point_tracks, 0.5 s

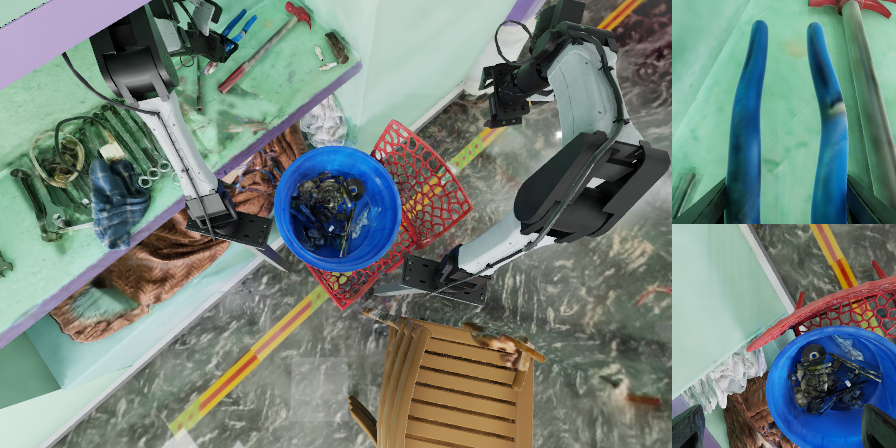R 351 -275 677, -5 -6 100, 17 98 7, 82. L -316 -525 840, 46 -49 74, 83 52 -18, 58. Camera 1136, 2 -26 -97
0: (522.6, 83.8, 0.557)
1: (484.3, 83.3, 0.674)
2: (490.2, 127.5, 0.681)
10: (191.7, 43.0, 0.752)
11: (236.7, 47.4, 0.833)
12: (216.0, 36.2, 0.847)

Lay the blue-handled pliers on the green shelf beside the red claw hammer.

0: (519.9, 88.9, 0.568)
1: (481.9, 89.5, 0.686)
2: (488.4, 132.6, 0.690)
10: (200.6, 47.0, 0.774)
11: (234.6, 52.5, 0.873)
12: (224.2, 47.4, 0.877)
